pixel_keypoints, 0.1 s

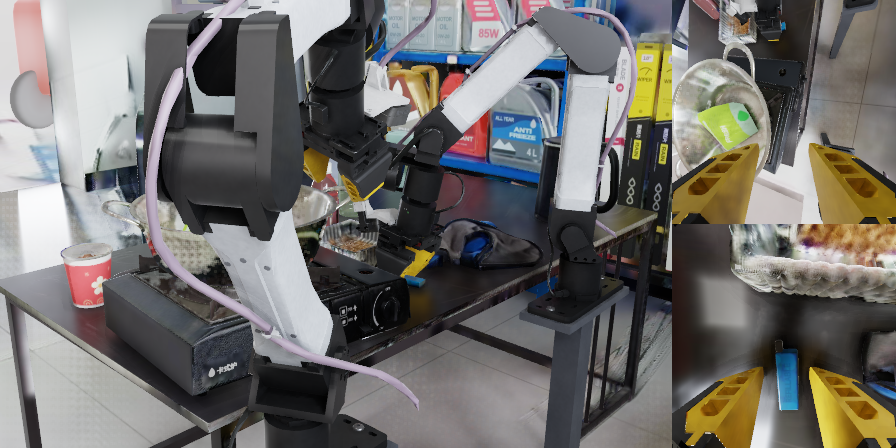R 108 83 1195, -17 90 40, 61 -22 76, 46. L 3 -49 830, 2 71 71, 76 45 -47, 49. Camera 436, 0 -96 -29

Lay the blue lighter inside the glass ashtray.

R581476500562578514569572486 L501305500528456499479416501
